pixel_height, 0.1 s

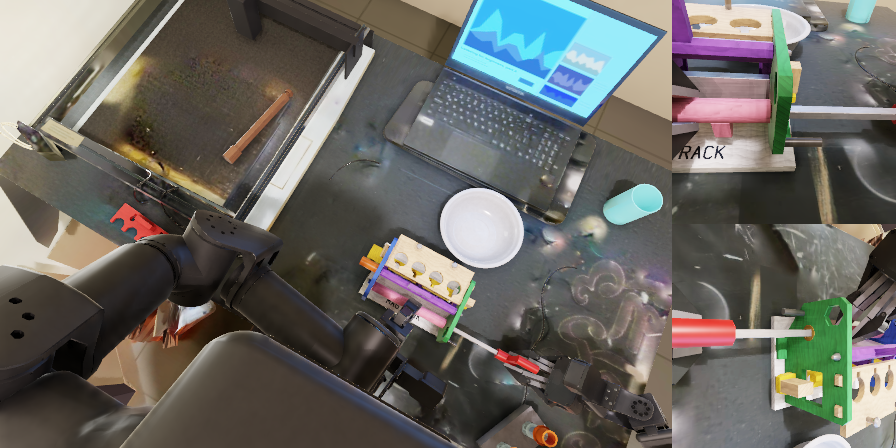R 347 842 -38, -61 72 35, 49 0 87, 18. L 149 838 63, 54 66 52, -32 73 -60, 19. Camera 899, 0 96 28, 100 0 0

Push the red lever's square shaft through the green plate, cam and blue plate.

R512362057500500500482 L412311061500501500481
